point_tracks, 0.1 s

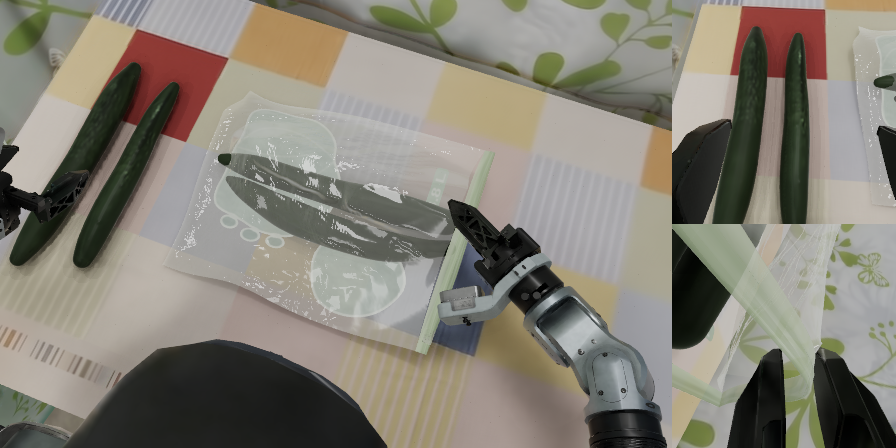R 133 -15 629, -54 -69 48, -34 -34 -87, 13. L -290 -58 580, 28 -51 81, 94 32 -12, 74. Camera 690, 0 -35 -94
0: (537.7, 292.4, 0.571)
1: (461.5, 215.4, 0.644)
2: (456.7, 204.3, 0.615)
10: (-53.8, 228.0, 0.482)
11: (87.4, 180.3, 0.574)
12: (4.3, 150.8, 0.585)

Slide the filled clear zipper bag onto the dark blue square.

0: (582.3, 321.1, 0.559)
1: (504.2, 234.3, 0.628)
2: (502.5, 227.6, 0.610)
10: (-54.4, 228.0, 0.482)
11: (87.3, 180.6, 0.574)
12: (3.4, 151.0, 0.586)
